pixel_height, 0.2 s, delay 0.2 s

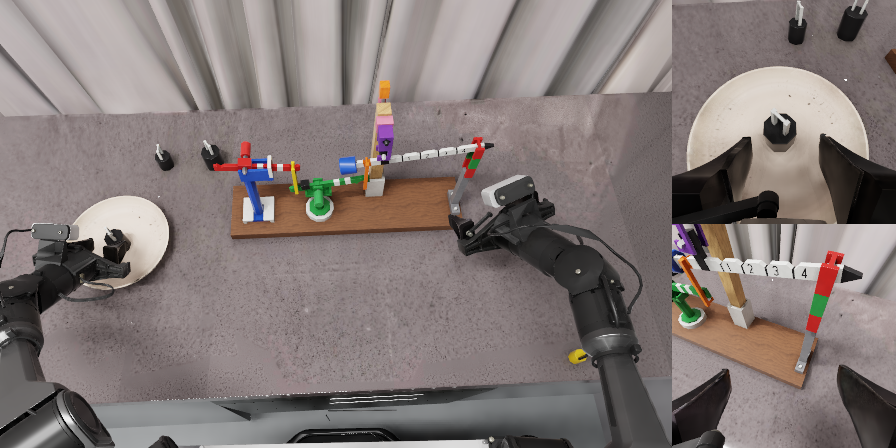R 232 684 373, -35 58 74, 90 -2 44, 90. L -420 789 348, 11 69 71, 99 -2 -13, 57. Camera 852, 0 89 45, 100 0 0

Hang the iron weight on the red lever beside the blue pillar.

R480209168500500500501 L105248058500498501501
